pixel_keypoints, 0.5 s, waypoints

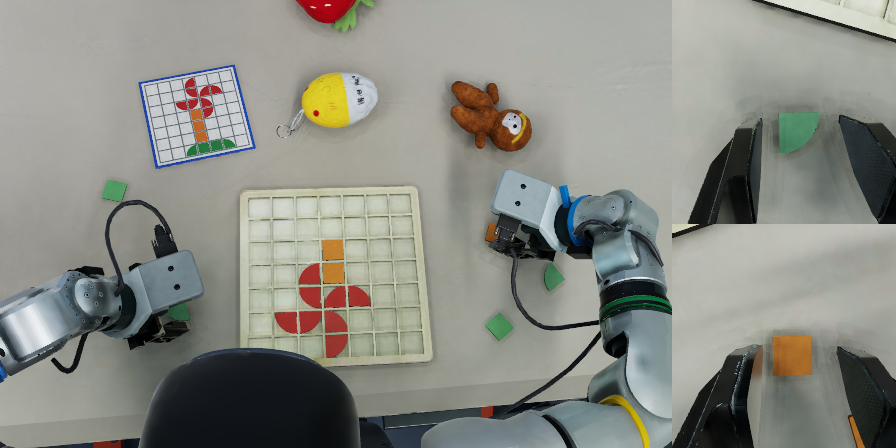R 202 5 900, -50 5 86, 34 -91 24, 45. L -179 95 837, 37 12 92, 36 89 -27, 44. Camera 850, 7 -35 -93

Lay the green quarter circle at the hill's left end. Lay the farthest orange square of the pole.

R746501500660548500676470502 L273622500351662501335590499
